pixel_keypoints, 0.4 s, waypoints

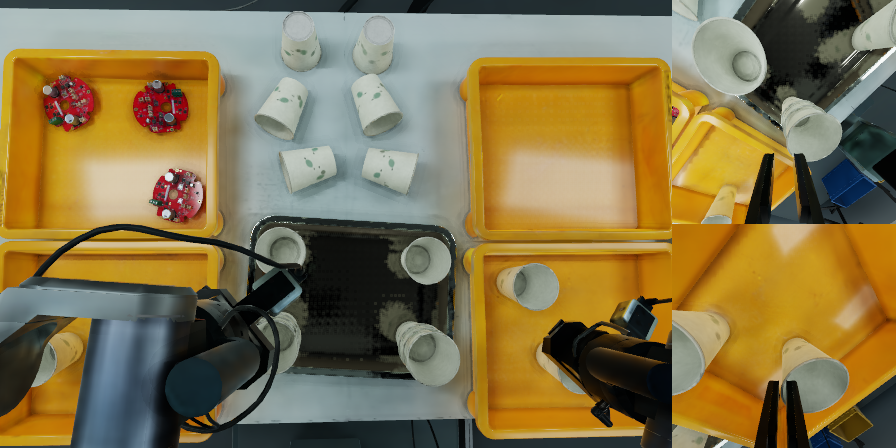R 352 201 602, 7 16 98, 71 69 -16, 4. L -122 141 512, 5 17 98, 65 74 -16, 17. Camera 691, 3 -7 -100

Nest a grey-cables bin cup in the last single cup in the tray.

R743679365692658391704673391 L254713544319699538297669533
